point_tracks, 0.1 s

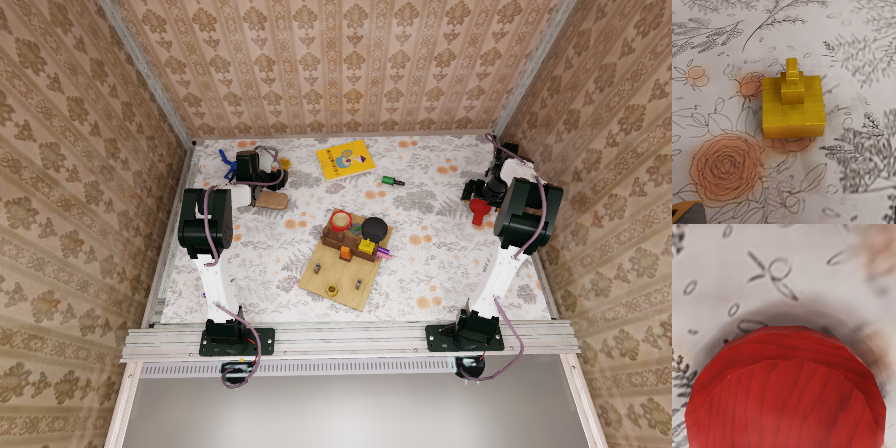R 481 -65 1094, 8 36 93, 93 32 -21, 92. L -210 -180 1136, 27 -40 88, 95 26 -17, 62. Camera 958, -3 -49 -87
0: (495.7, 187.2, 0.982)
1: (465.3, 199.1, 1.105)
2: (500.0, 209.5, 1.082)
10: (257.4, 181.3, 1.030)
11: (285.3, 174.0, 1.128)
12: (263.3, 168.4, 1.143)

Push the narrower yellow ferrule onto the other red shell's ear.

0: (494.7, 187.9, 0.991)
1: (464.5, 199.2, 1.114)
2: (499.1, 209.5, 1.091)
10: (257.4, 181.4, 1.030)
11: (285.3, 174.1, 1.128)
12: (263.3, 168.5, 1.143)
